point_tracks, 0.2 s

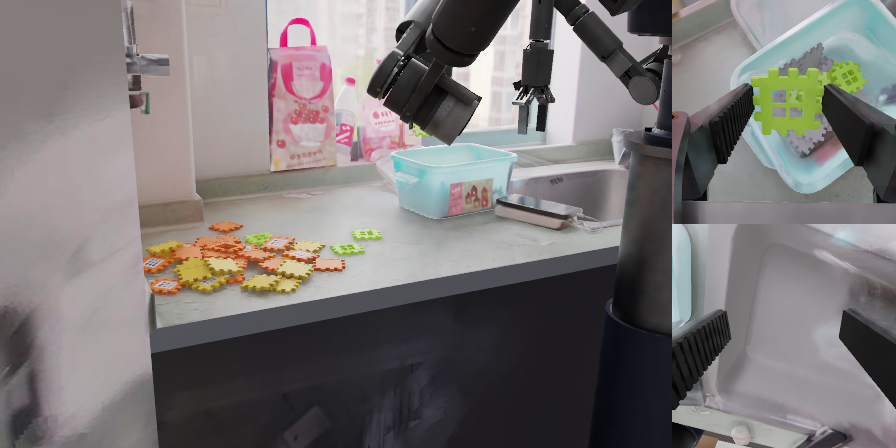R 460 -215 1657, -2 97 25, 70 -17 69, 75. L 187 -210 1467, 4 66 75, 100 2 -7, 53. Camera 409, 0 -96 -29
0: (536.0, 80.9, 1.626)
1: (521.0, 134.5, 1.624)
2: (541.5, 131.3, 1.690)
10: (428.8, 76.1, 1.377)
11: (443.4, 123.4, 1.464)
12: (408.0, 123.2, 1.469)

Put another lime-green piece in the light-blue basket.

10: (441.1, 108.5, 1.426)
11: (451.5, 152.7, 1.513)
12: (424.4, 152.8, 1.517)
